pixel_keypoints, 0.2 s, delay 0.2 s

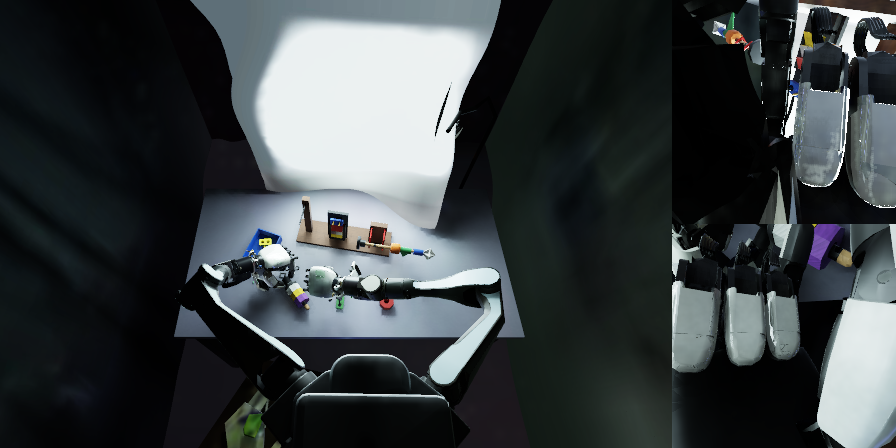R -30 202 1233, -9 61 79, 98 21 -5, 33, tips 43 106 73, 46 47 79, 22 79 11, 36 77 -2, 48 77 -19. L -173 197 1306, 47 76 44, 70 -63 33, 25, tips 21 -98 80, 21 -47 81, 16 -73 18, 32 -72 8, 49 -71 -4. Camera 1248, 0 -51 -86

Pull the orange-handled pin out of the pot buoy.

R491570476479594481501592487t500502500i500497501 L432547500454580498448588502t500500500
